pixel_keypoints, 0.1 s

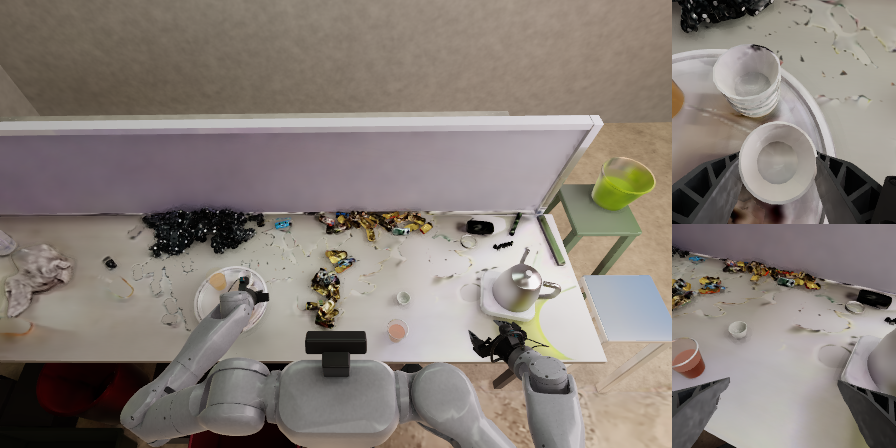R 427 300 1157, -26 -28 92, 94 -30 17, 82. L -287 244 1366, -3 0 100, 100 -7 3, 44. Camera 1333, -2 -57 -82

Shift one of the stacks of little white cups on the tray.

L410615497425605497408606498
